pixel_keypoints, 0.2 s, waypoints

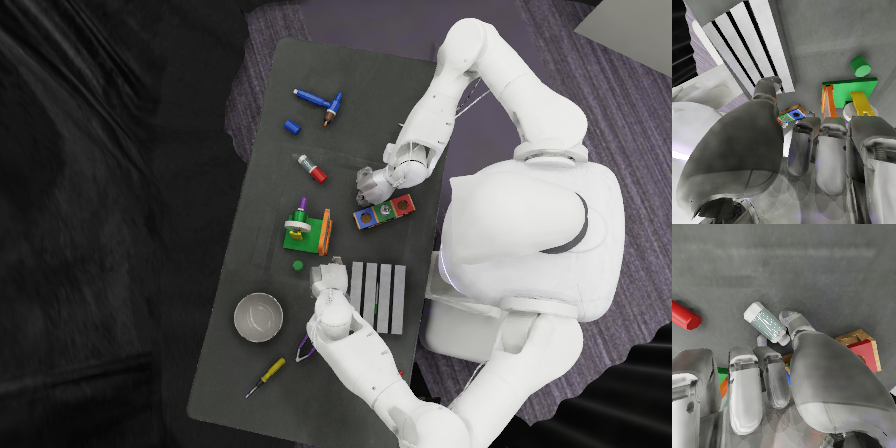R 94 -108 1436, -29 -22 93, 81 -57 11, 39, tips -53 -65 200, -51 -113 198, -28 -72 101, -7 -73 95, 13 -82 86. L 3 151 1228, -1 21 98, -35 -92 19, 67, tips -56 53 199, -54 133 198, -26 75 101, -7 77 96, 12 80 85. Camera 1402, 0 -21 -98

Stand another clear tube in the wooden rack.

R546456502522456501540437502t500499500i500500500 L502581500495562501508614499t500500500i500500500
